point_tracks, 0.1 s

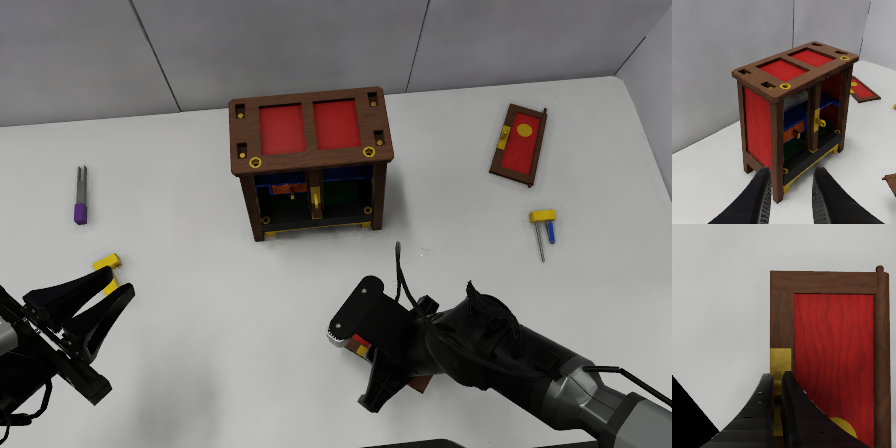R 49 164 634, -32 31 89, 55 -71 45, 4. L -215 61 481, 57 -59 58, 80 56 -22, 21. Camera 760, 1 -37 -93
0: (420.7, 346.2, 0.526)
1: (370.3, 363.3, 0.628)
2: (380.1, 347.7, 0.639)
10: (-12.3, 386.1, 0.412)
11: (124.8, 301.1, 0.476)
12: (94.4, 275.8, 0.485)

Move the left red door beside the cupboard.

0: (381.4, 335.3, 0.538)
1: (335.8, 352.1, 0.639)
2: (342.7, 338.1, 0.648)
10: (-12.3, 386.3, 0.412)
11: (124.7, 301.1, 0.476)
12: (94.8, 276.1, 0.485)
